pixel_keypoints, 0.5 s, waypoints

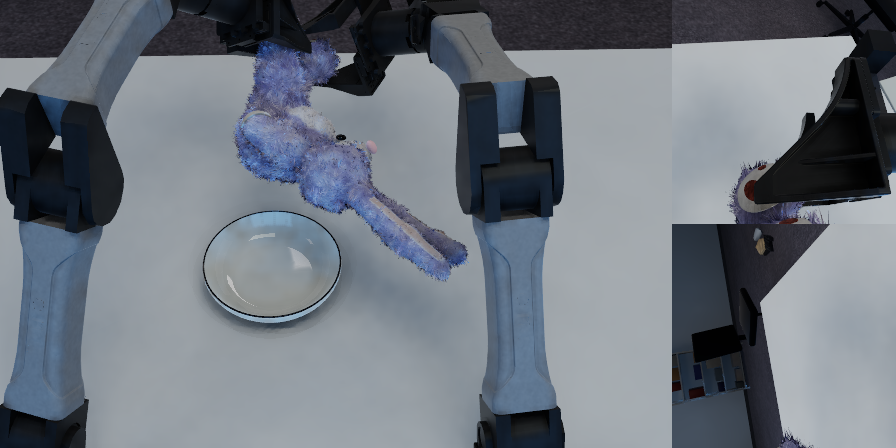R -33 -220 1152, -84 -4 55, 35 74 58, 74. L -58 -220 1105, 69 5 72, 72 -7 -69, 43. Camera 913, 0 -67 -74

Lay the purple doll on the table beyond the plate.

R547247504456210504482299504 L381214500460240514449245487
